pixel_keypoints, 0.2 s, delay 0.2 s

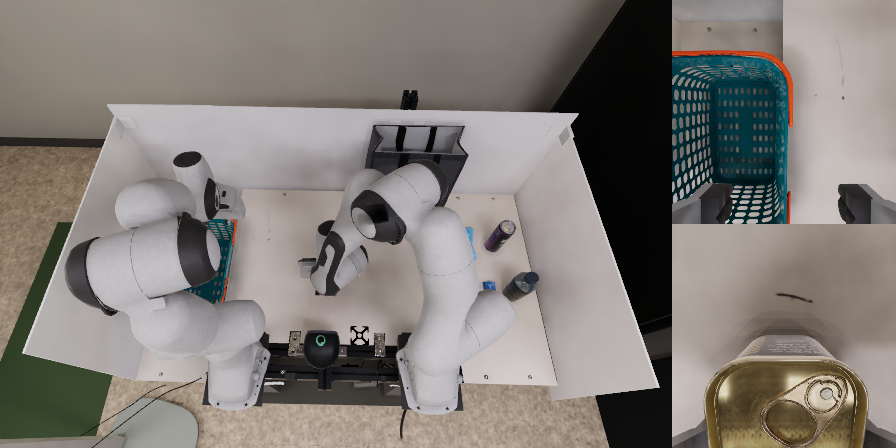R -20 193 1316, -1 64 76, 100 -1 2, 54. L -375 -9 1187, -1 55 84, 100 2 0, 60. Camera 1287, 1 -47 -88

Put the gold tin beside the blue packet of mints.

R518529466507562468526562468 L370461500393496500369495500
